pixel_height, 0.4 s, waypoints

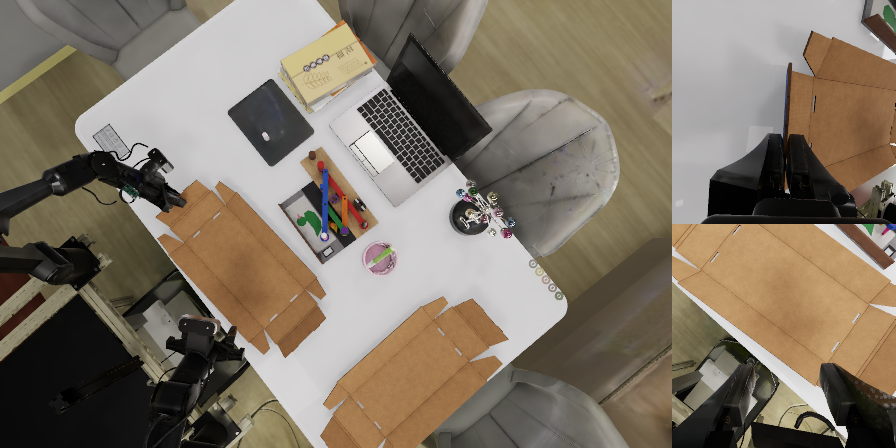R -269 910 -162, 6 92 40, 99 0 -15, 56. L -405 1008 149, 50 84 -22, 59 -52 -62, 2. Camera 1063, 0 100 9, 100 0 0

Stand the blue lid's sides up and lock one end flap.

R220311154500487505499 L179198059512501508498
